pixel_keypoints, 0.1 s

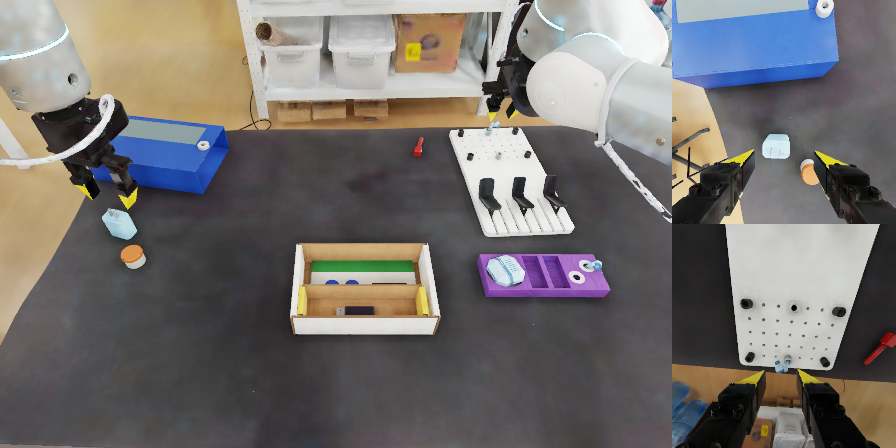R 343 -233 903, -3 38 93, -99 11 -8, 35. L -375 -45 721, 2 67 74, 95 22 -22, 66. Camera 595, -1 -67 -75

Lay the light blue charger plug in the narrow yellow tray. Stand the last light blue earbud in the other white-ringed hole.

R688274500677332500649335500 L243373508295468508256453506
